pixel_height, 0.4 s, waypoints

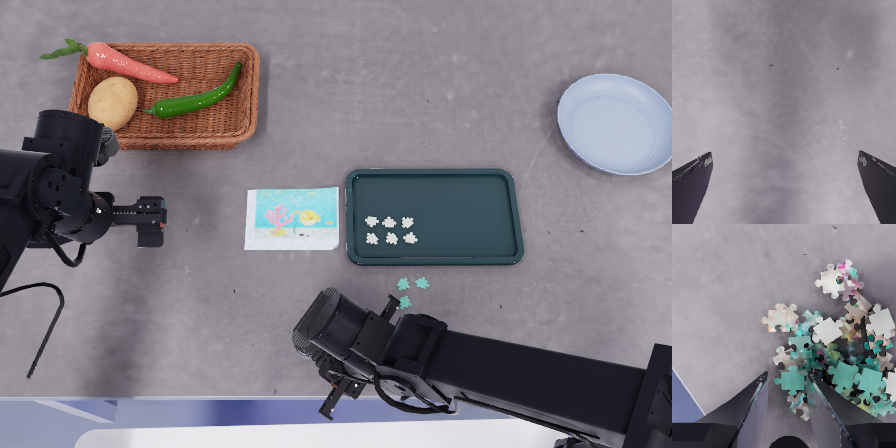R 23 826 180, -27 93 23, 55 -5 83, 23. L -275 709 308, 0 97 24, 100 0 2, 87. Camera 848, 1 91 41, 100 -1 0

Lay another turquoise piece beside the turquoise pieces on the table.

R343354022500499500494 L113233140500500500501
